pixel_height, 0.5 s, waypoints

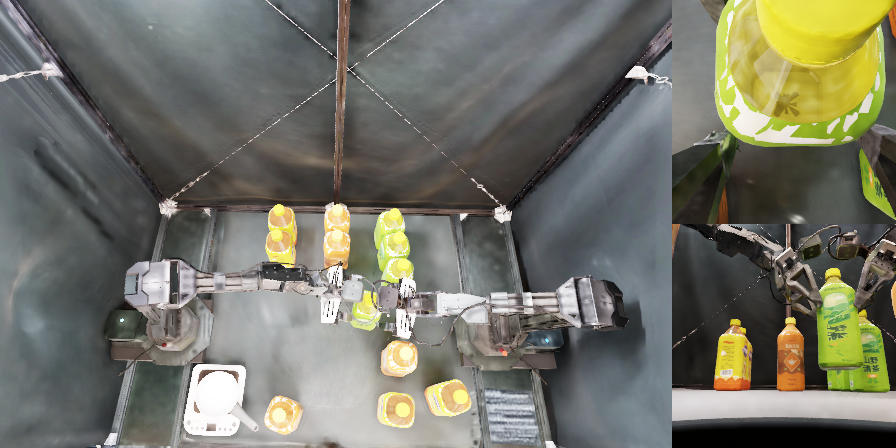R 142 1084 253, -58 80 13, 19 -2 98, 68. L 70 1079 265, 65 75 -10, 16 -1 99, 68. Camera 1251, 2 90 43, 100 -2 0

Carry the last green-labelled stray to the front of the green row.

R396308154498490505484 L373305161500490500484
